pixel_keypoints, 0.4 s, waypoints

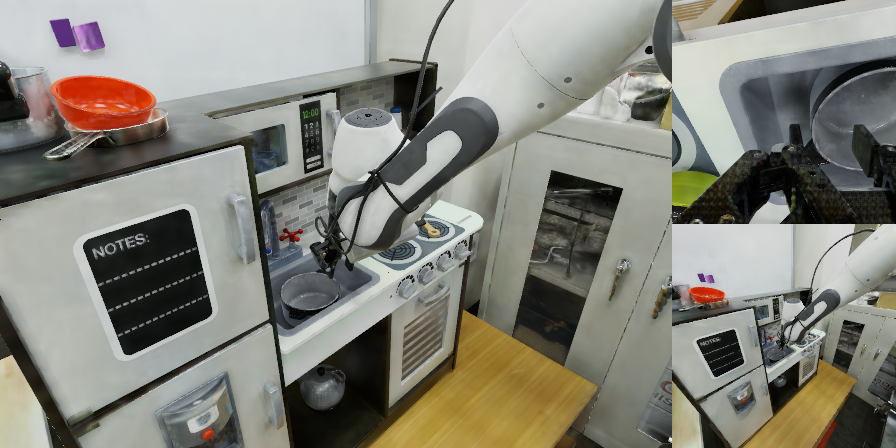R 7 90 836, -11 71 69, -85 29 -44, 41. Camera 518, -4 -88 -48

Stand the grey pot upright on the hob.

R507533565510583557489596560
